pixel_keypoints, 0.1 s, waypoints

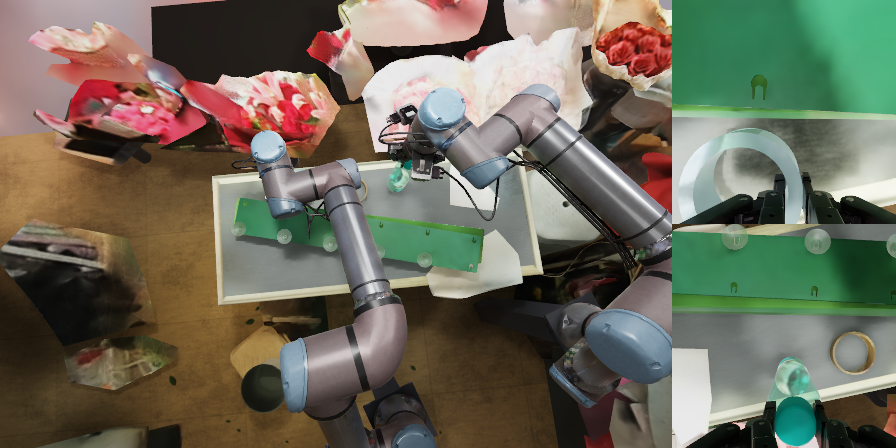R 190 -158 972, 0 15 99, -99 -13 2, 34. L -151 -122 1147, 1 16 99, -99 -13 3, 16. Camera 1176, 0 -15 -99

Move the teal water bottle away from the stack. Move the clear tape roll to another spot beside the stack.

R585382487578407489570406488 L444420489447437490453438490
